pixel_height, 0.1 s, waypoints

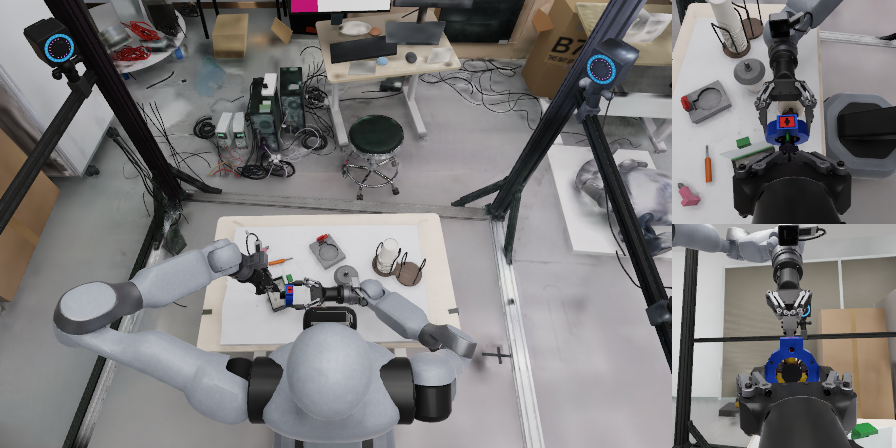R -167 1260 516, -97 -20 -9, -10 0 100, 76. L -193 1222 514, 40 91 4, 9 0 -100, 0. Camera 1459, 0 84 54, 100 0 0

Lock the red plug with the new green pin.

R288295200500500500459 L282291237500500500500
